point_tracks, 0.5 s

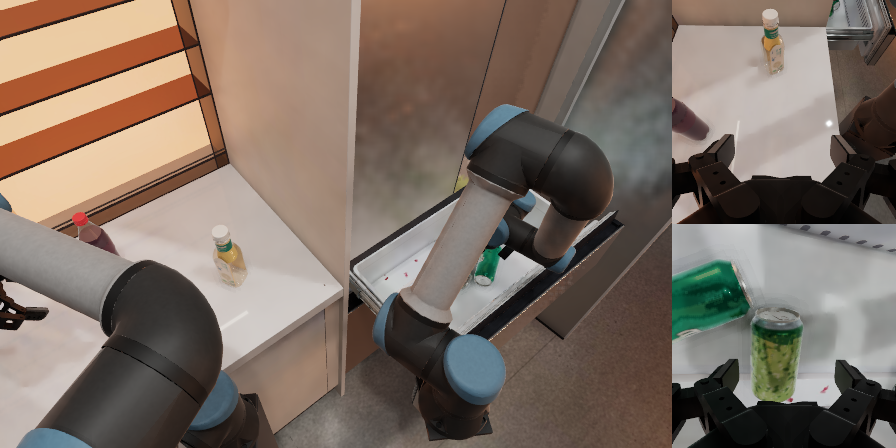R 404 115 1403, -30 63 71, -67 40 -63, 85. L -532 126 803, 49 20 85, 62 61 -50, 85. Camera 1312, 0 -63 -78
0: (487.9, 237.3, 1.317)
1: (475.0, 253.8, 1.436)
2: (458.6, 269.0, 1.369)
10: (-46.9, 289.9, 0.701)
11: (43.7, 316.2, 0.777)
12: (26.6, 275.3, 0.829)

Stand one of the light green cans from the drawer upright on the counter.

0: (480.9, 249.3, 1.373)
1: (468.3, 264.7, 1.490)
2: (451.5, 278.4, 1.424)
10: (-47.1, 289.8, 0.701)
11: (43.5, 316.1, 0.777)
12: (26.4, 275.2, 0.829)
